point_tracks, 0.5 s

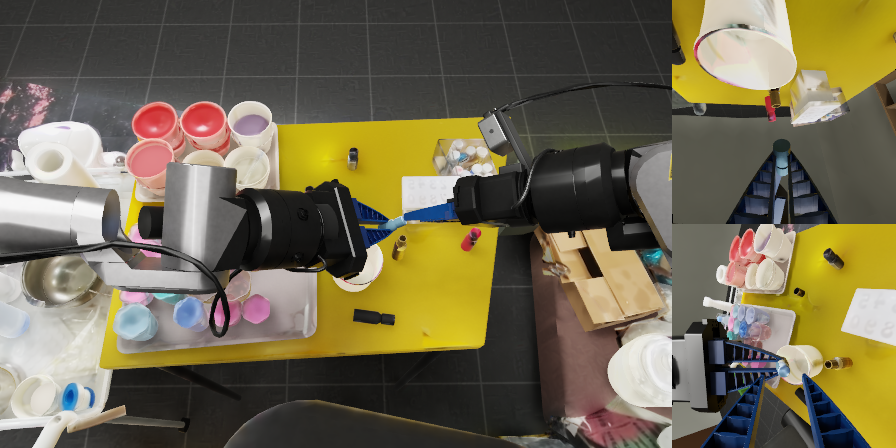R 113 -8 611, -76 12 64, 65 4 76, 37. L 68 3 633, 71 1 71, -26 -93 27, 10. Camera 716, 0 -42 -91
0: (511.3, 205.0, 0.534)
1: (409.9, 216.7, 0.590)
2: (431.3, 218.9, 0.633)
10: (321.8, 225.4, 0.548)
11: (381.9, 216.5, 0.637)
12: (388.0, 236.6, 0.629)

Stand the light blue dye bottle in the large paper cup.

0: (492.8, 208.9, 0.549)
1: (400.1, 220.5, 0.613)
2: (413.1, 221.7, 0.638)
10: (321.7, 225.4, 0.548)
11: (382.6, 218.6, 0.636)
12: (387.3, 234.1, 0.630)
